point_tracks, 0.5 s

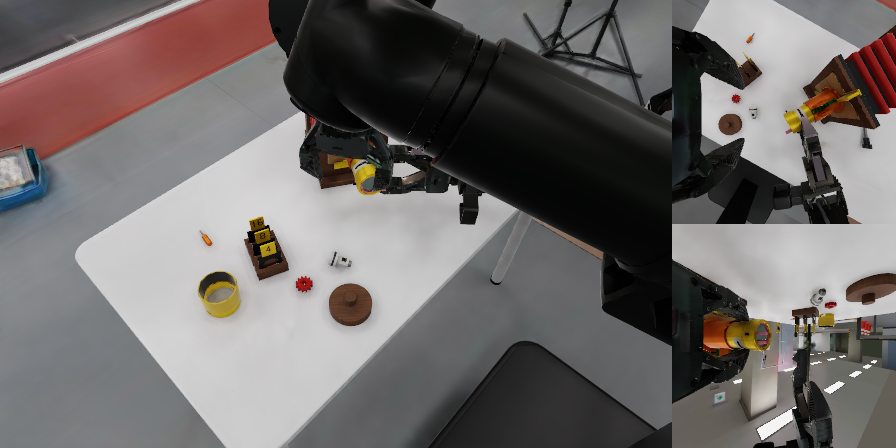R 64 -108 965, -100 0 4, -3 -62 -79, 54. L 19 -59 837, 3 56 83, 97 20 -17, 90. Camera 789, 0 -63 -77
0: (427.1, 170.4, 0.960)
1: (367.2, 183.0, 0.994)
2: (367.9, 157.3, 0.936)
10: (346.2, 142.6, 0.738)
11: (377.4, 196.7, 0.828)
12: (316.7, 184.8, 0.846)

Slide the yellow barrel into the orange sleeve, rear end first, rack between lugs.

0: (424.5, 165.8, 0.968)
1: (365.3, 171.5, 0.987)
2: (365.6, 160.0, 0.961)
10: (346.3, 142.4, 0.738)
11: (377.5, 196.6, 0.827)
12: (316.9, 184.7, 0.846)
